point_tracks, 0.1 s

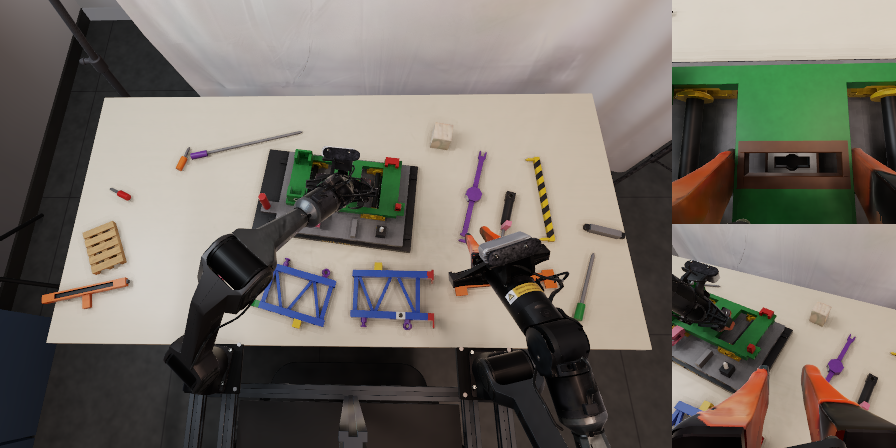R 251 25 715, -20 -61 76, 96 -29 3, 26. L 20 -95 1004, 10 -15 98, 99 13 -8, 76. Camera 980, -3 -33 -94
0: (515.6, 288.1, 0.624)
1: (466.4, 241.8, 0.715)
2: (491.0, 234.3, 0.716)
10: (339.6, 189.1, 0.886)
11: (363.4, 188.1, 1.000)
12: (325.0, 183.4, 1.008)

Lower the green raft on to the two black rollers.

0: (515.6, 288.0, 0.624)
1: (466.5, 241.8, 0.715)
2: (490.8, 234.4, 0.716)
10: (339.8, 189.6, 0.887)
11: (355.3, 187.7, 1.003)
12: (333.4, 184.8, 1.007)
